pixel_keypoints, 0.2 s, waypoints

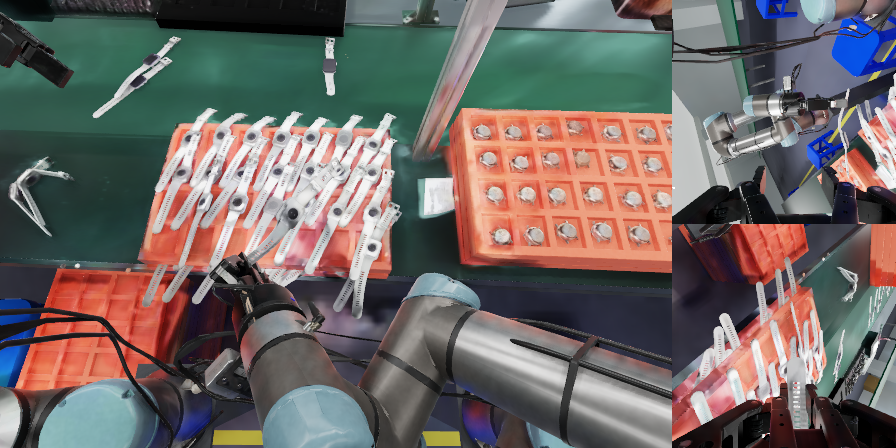R -133 62 510, -40 -35 85, -61 -59 -53, 21. L -289 -154 331, 80 59 10, -4 -10 99, 59. Camera 710, -1 -39 -92

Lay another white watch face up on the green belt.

R424641463395555420384546431 L114142499230281496167239510
